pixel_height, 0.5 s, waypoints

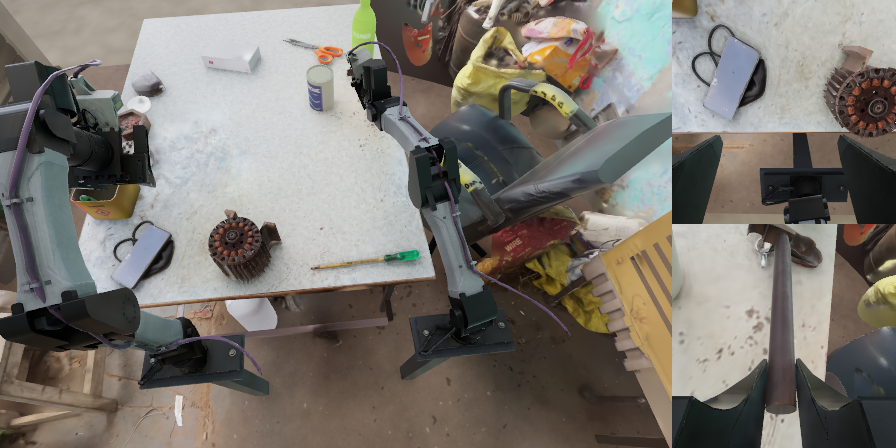R 91 755 880, -10 37 92, 91 -34 24, 20. L -403 539 396, -6 86 50, 100 3 7, 87. Camera 861, -1 87 49, 100 2 0

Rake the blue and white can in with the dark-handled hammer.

R368116070484518516480 L127181323
